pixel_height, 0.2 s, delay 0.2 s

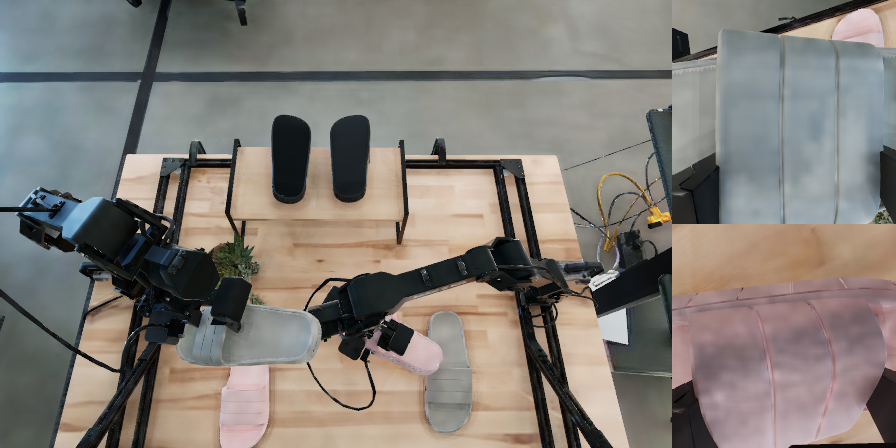R 65 931 199, 5 100 3, -87 3 50, 60. L -186 701 154, 35 88 -32, -90 41 13, 62. Camera 1047, 0 90 43, 100 0 0

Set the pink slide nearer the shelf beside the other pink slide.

R358335113500464505475 L219325347500500500473
